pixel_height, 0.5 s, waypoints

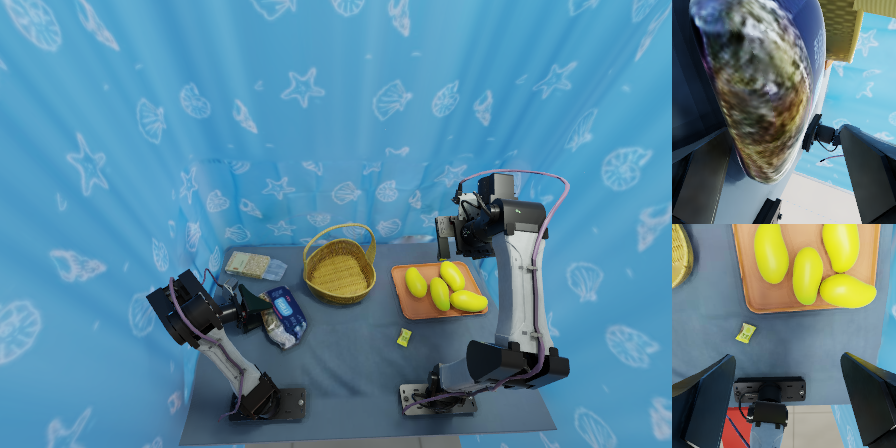R 315 575 400, -1 89 46, 100 -1 4, 87. L -221 843 360, 80 37 47, 33 -93 17, 85. Camera 893, 0 75 66, 100 -1 0

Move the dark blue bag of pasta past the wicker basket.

R457255318 L269314034500498497465
